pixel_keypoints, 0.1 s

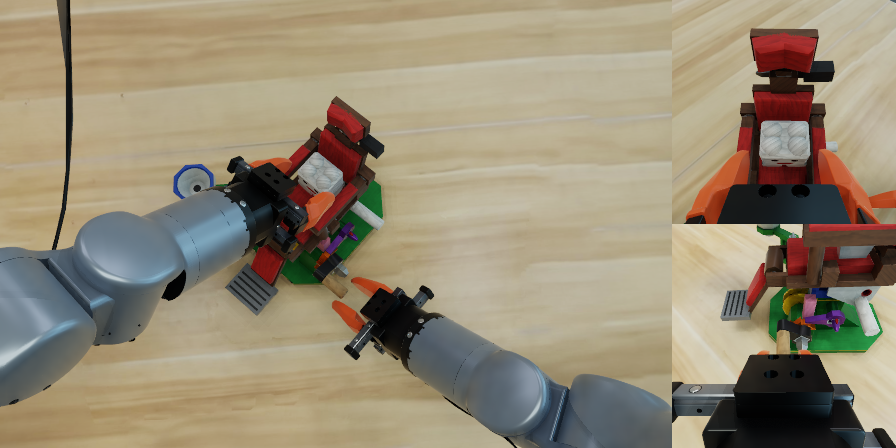R 15 83 686, -58 -28 76, 65 -72 23, 28. L -32 -42 603, 49 -33 81, 76 62 -21, 50. Camera 756, 0 -30 -95

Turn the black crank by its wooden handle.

R582671506497631505525581506 L391498491494475491439408493
